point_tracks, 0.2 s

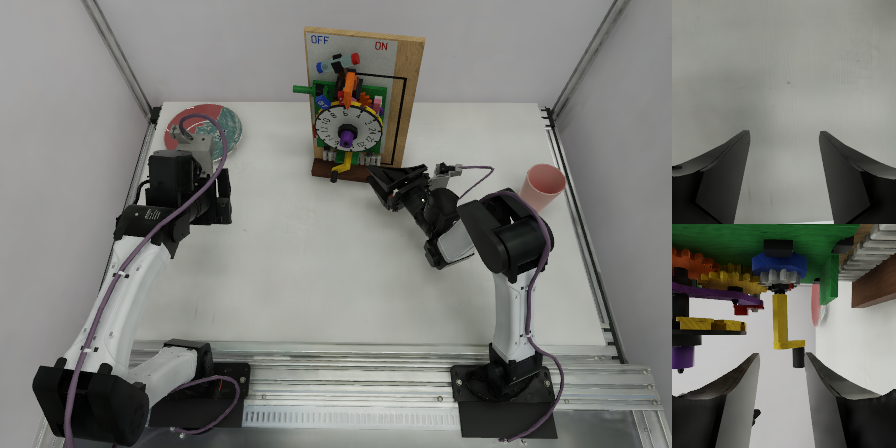R 91 -112 1014, -53 -74 41, 2 47 88, 41. L -248 -31 889, 8 -29 95, 100 5 -6, 59. Camera 962, -1 -50 -87
0: (407.2, 213.3, 0.964)
1: (376.8, 166.8, 0.987)
2: (375.1, 182.1, 1.040)
10: (188.5, 226.2, 0.774)
11: (231.6, 209.3, 0.886)
12: (192.6, 207.4, 0.891)

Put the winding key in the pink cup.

0: (406.1, 212.5, 0.966)
1: (373.2, 167.6, 0.987)
2: (371.5, 182.9, 1.040)
10: (185.4, 229.0, 0.772)
11: (229.4, 214.3, 0.886)
12: (190.3, 211.3, 0.890)
